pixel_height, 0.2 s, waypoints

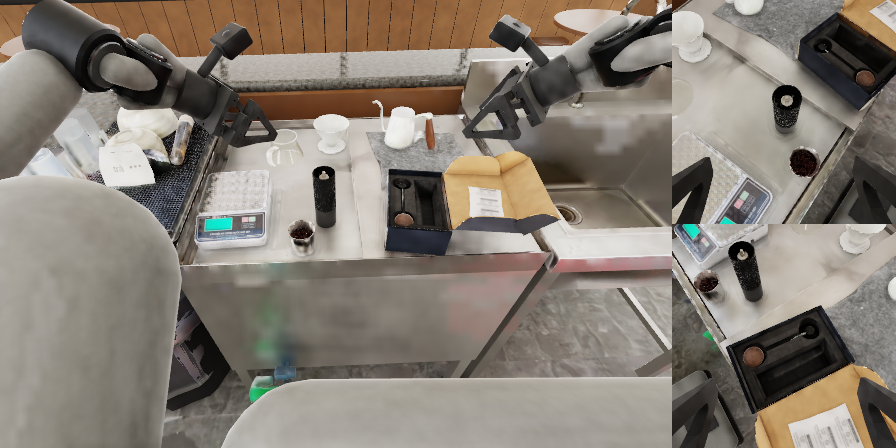R 228 269 496, -60 70 39, 54 0 84, 89. L -136 270 494, 58 67 47, 64 -1 -77, 89. Base. Camera 550, -1 72 70, 100 2 0

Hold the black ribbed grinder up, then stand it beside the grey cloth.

R480119282500500500500 L255124280 B510501500
